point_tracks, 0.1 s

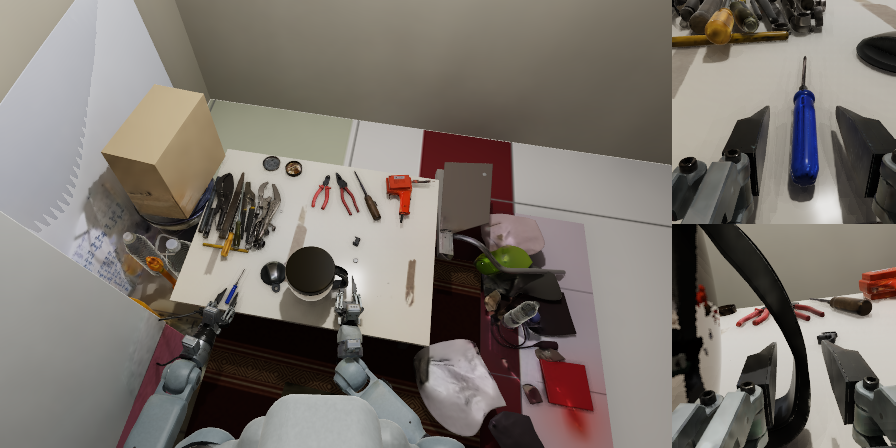R 37 177 1279, -2 -89 45, 99 3 11, 30. L -346 227 1296, 29 -69 67, 95 27 -13, 41. Camera 1269, 1 -47 -88
0: (348.8, 315.3, 1.225)
1: (339.8, 278.3, 1.276)
2: (355.1, 278.6, 1.282)
10: (212.7, 324.2, 1.216)
11: (239.4, 295.8, 1.292)
12: (222.4, 290.3, 1.300)

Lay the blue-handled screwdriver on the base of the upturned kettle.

0: (350.0, 321.9, 1.213)
1: (340.0, 284.6, 1.265)
2: (355.5, 284.5, 1.271)
10: (213.5, 324.1, 1.222)
11: (234.3, 293.9, 1.300)
12: (228.8, 292.1, 1.303)
